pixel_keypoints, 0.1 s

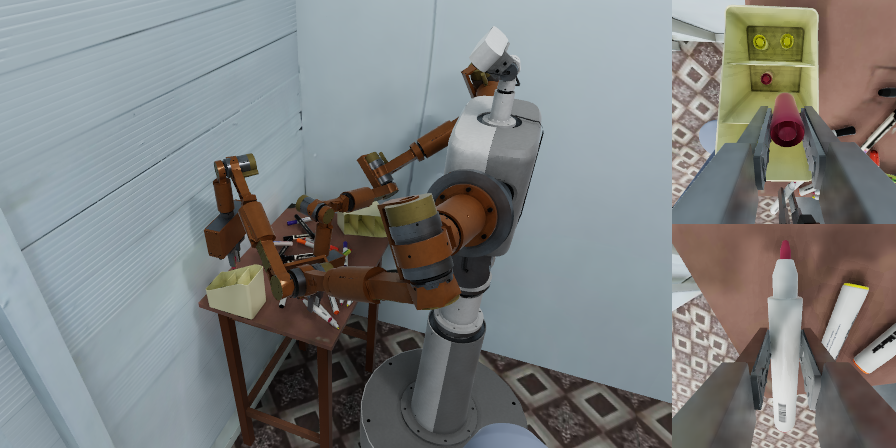R -62 228 1296, -13 89 44, 70 -23 68, 14. L -282 100 1297, 0 82 57, 33 -54 78, 15. Camera 971, 0 -83 -56

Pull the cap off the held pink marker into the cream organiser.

R485572495477627501482624492 L394501500402550496397556505
